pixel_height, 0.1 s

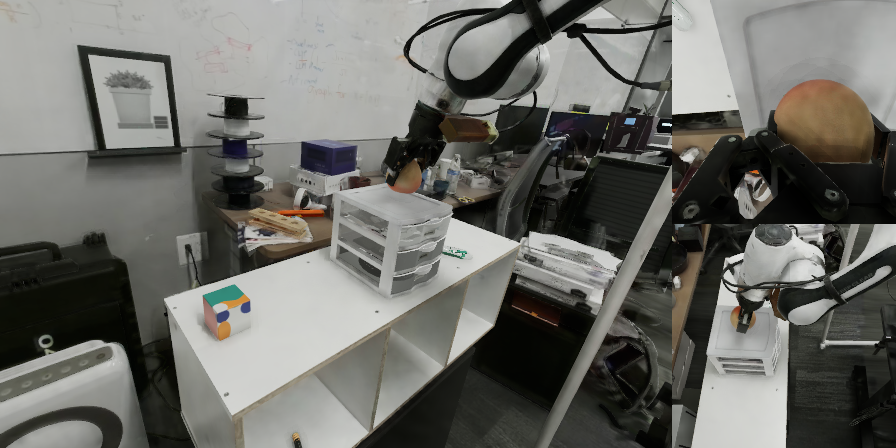R 159 182 692, -20 95 24, -81 -2 -59, 70. Camera 396, 3 39 92, 100 -8 0

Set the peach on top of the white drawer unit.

R399185205505495500460
